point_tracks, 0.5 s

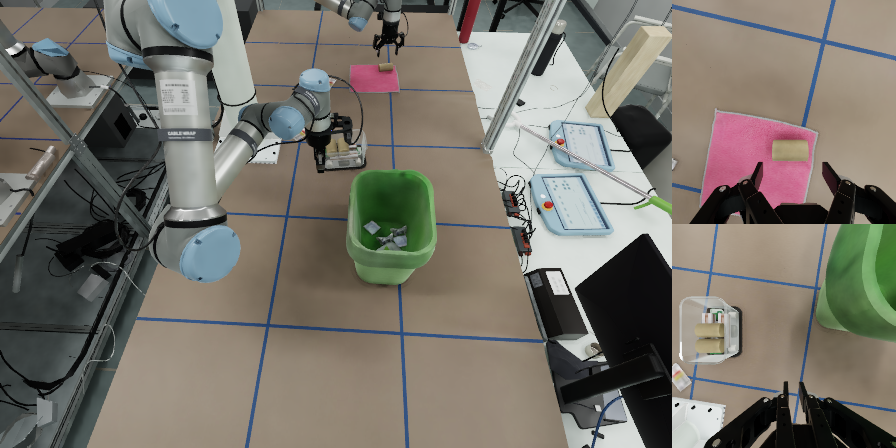R -50 -184 1118, 1 57 82, 9 82 -57, 20. L 254 -835 1714, 1 57 82, 99 -14 9, 88. Camera 1021, -1 -57 -82
0: (318.6, 138.7, 1.019)
1: (320.1, 162.8, 1.130)
2: (320.8, 171.8, 1.107)
10: (390.0, 30.8, 1.616)
11: (397.6, 54.6, 1.719)
12: (376.5, 56.8, 1.710)

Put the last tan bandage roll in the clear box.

0: (318.7, 138.6, 1.020)
1: (320.1, 162.8, 1.130)
2: (320.8, 171.8, 1.107)
10: (389.2, 38.6, 1.644)
11: (396.8, 61.8, 1.746)
12: (375.9, 63.5, 1.739)
